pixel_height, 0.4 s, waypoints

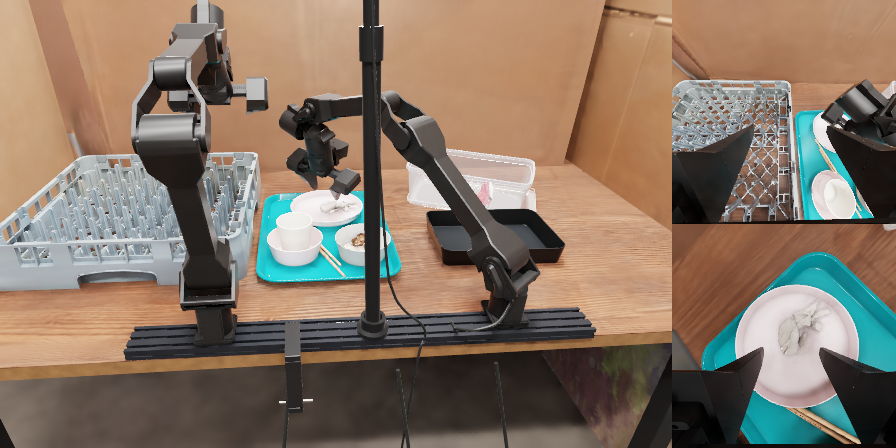R -24 485 1059, 10 92 37, 80 15 -58, 64. L -227 254 952, -5 64 77, 100 0 7, 86. Camera 556, 0 48 88, 100 0 0

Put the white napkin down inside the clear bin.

R326203030499503503501 L226111302500500500501
